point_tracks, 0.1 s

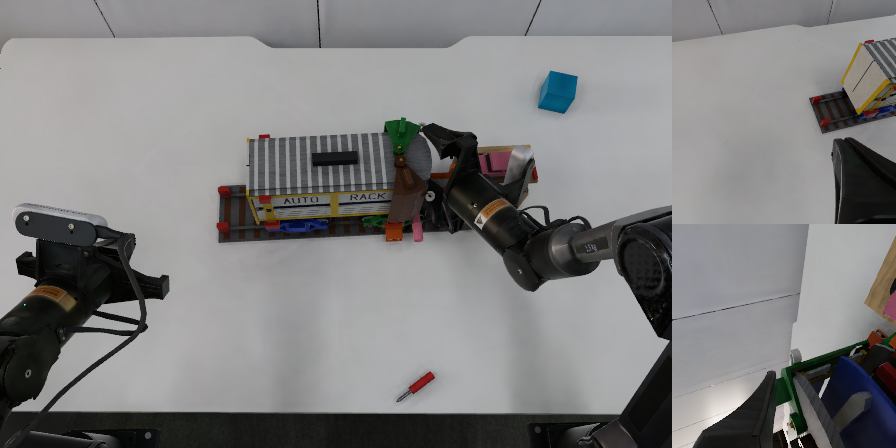R 140 -95 803, -48 -62 61, 5 68 73, 98. L -254 24 654, 14 -45 88, 98 16 -8, 0. Camera 845, -1 -38 -92
0: (483.9, 209.1, 0.730)
1: (434.3, 127.4, 0.760)
2: (428.0, 189.1, 0.847)
10: (66.9, 301.1, 0.548)
11: (132.7, 245.5, 0.653)
12: (116.8, 242.8, 0.655)

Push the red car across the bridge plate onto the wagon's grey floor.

0: (483.9, 209.1, 0.730)
1: (434.3, 127.4, 0.760)
2: (428.0, 189.2, 0.847)
10: (66.9, 301.1, 0.548)
11: (132.6, 245.5, 0.653)
12: (116.8, 242.8, 0.655)
